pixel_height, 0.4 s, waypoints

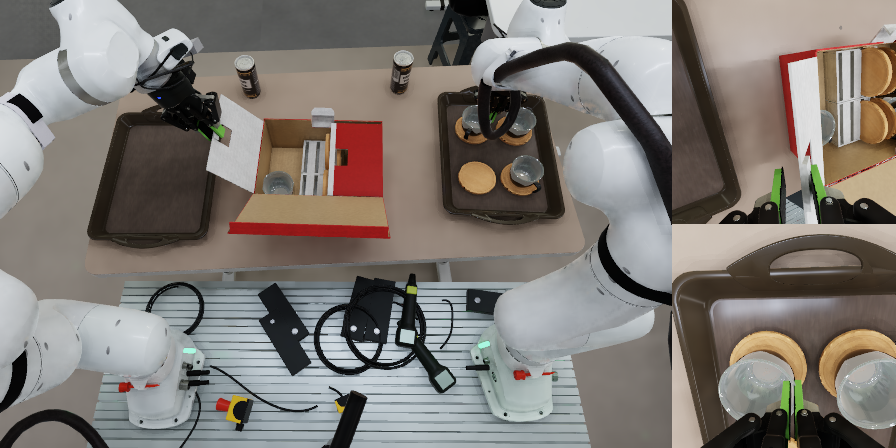R 387 893 716, 0 100 0, 100 0 -5, 6. L -271 739 558, 39 92 -8, 92 -39 -3, 25. Camera 959, -1 91 42, 100 1 0

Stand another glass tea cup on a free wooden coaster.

R492113079500501500519 L214132220500500500500
